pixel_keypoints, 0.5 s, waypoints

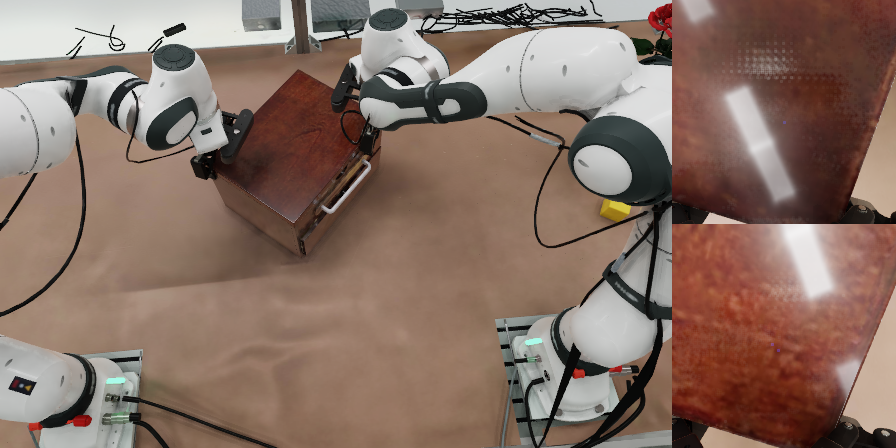R 92 -205 1129, 0 44 90, 33 -85 41, 88. L -273 -147 1102, 2 40 92, -33 87 -37, 88. Camera 1102, -1 -42 -91

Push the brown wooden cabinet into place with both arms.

R532366464517438465537393466 L380346509383417512407365506
